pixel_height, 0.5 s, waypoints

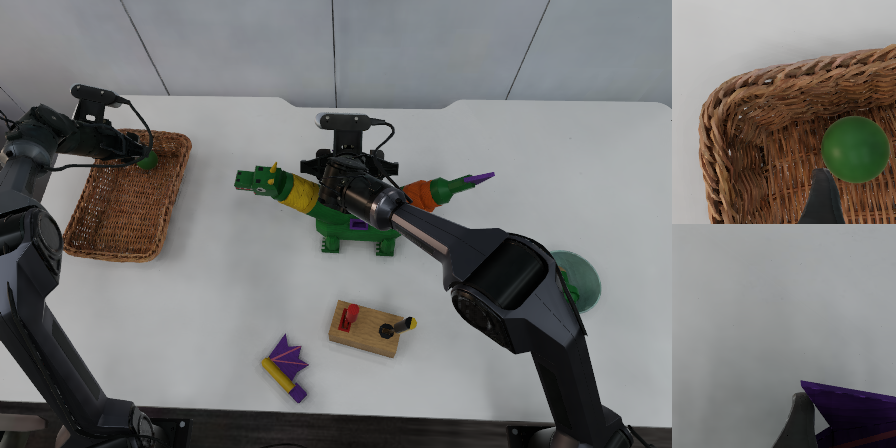R 10 714 483, 6 74 67, 100 -2 -6, 64. L -428 733 537, 11 86 50, 97 2 -24, 54. Camera 855, -2 90 44, 100 3 0

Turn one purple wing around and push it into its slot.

R351160145507499500459 L127146122500500500501
